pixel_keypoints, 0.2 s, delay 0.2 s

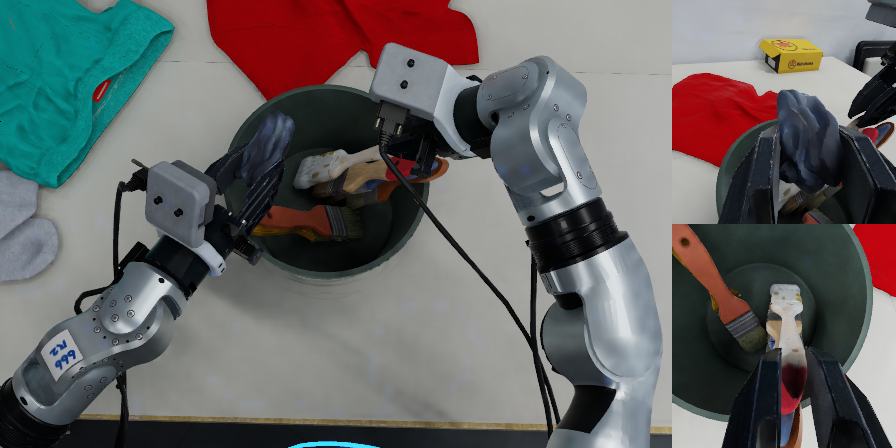R 55 -78 736, -58 9 81, 29 -91 31, 14. L -65 -54 681, 55 -76 35, 83 46 -32, 29. Camera 842, 2 -30 -95

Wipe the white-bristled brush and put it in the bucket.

R652335500551414495566337504 L339568500434414507416399493
